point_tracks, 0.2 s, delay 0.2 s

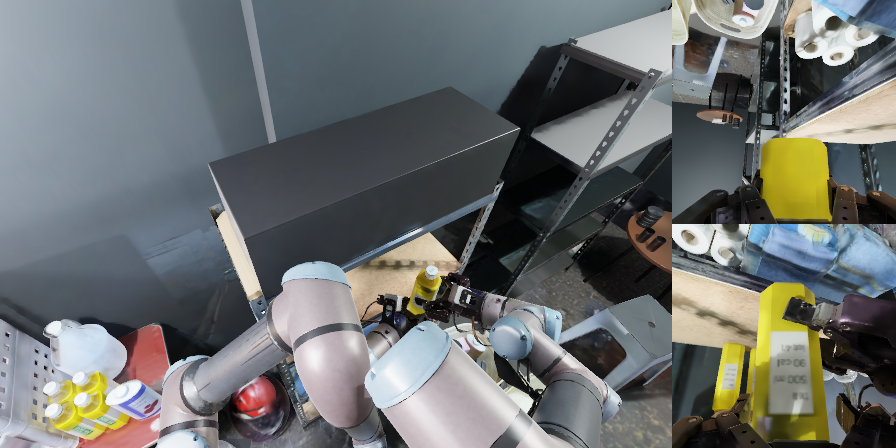R 243 181 936, -71 -14 69, -61 60 -52, 82. L 250 236 998, 65 -32 69, -73 -50 46, 55. Camera 989, -2 -66 -75
0: (465.8, 302.0, 0.854)
1: (432.0, 276.7, 0.963)
2: (414.5, 302.3, 0.910)
10: (399.3, 325.1, 0.915)
11: (409.9, 296.1, 1.015)
12: (431.5, 311.5, 0.980)

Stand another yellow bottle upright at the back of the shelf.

0: (465.3, 304.4, 0.860)
1: (432.1, 277.8, 0.967)
2: (414.2, 302.9, 0.916)
10: (399.2, 325.1, 0.915)
11: (415.3, 300.0, 1.006)
12: (425.7, 307.4, 0.989)
